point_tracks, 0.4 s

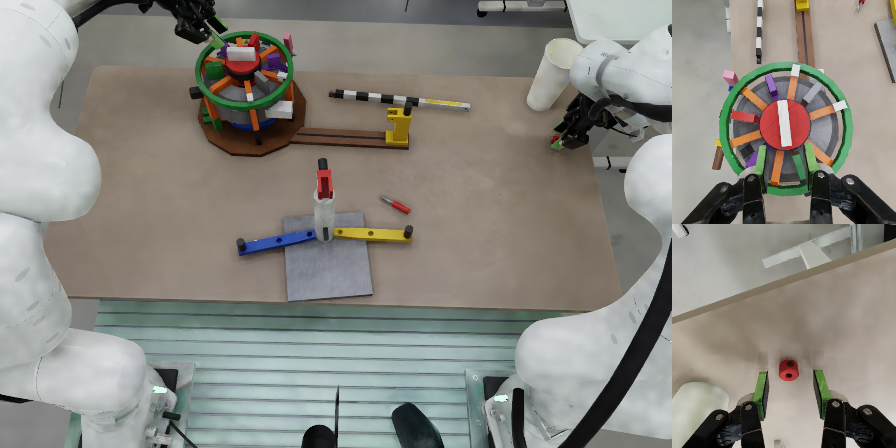R 511 -200 1227, -26 36 90, -28 86 -43, 42. L -232 -374 1059, 52 39 76, -6 90 -43, 38. Camera 1036, 1 -44 -90
0: (595.1, 107.5, 1.119)
1: (560.3, 125.9, 1.240)
2: (557.4, 147.4, 1.213)
10: (172.9, -8.7, 0.968)
11: (216.3, 46.3, 1.046)
12: (220.7, 24.3, 1.071)

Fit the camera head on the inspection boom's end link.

0: (591.5, 109.9, 1.129)
1: (557.3, 127.6, 1.250)
2: (554.3, 149.1, 1.223)
10: (172.9, -8.6, 0.968)
11: (216.3, 46.3, 1.046)
12: (220.7, 24.2, 1.071)
